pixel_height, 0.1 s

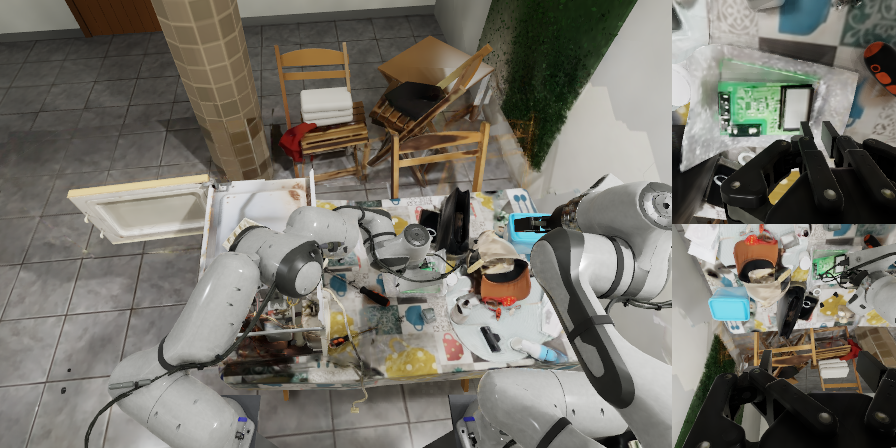R 441 735 486, 0 88 48, -100 -1 1, 89. L 221 1219 626, 5 98 18, -98 8 -16, 19. Camera 1319, -1 83 56, 100 1 0

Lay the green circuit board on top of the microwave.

L407275067500508499539
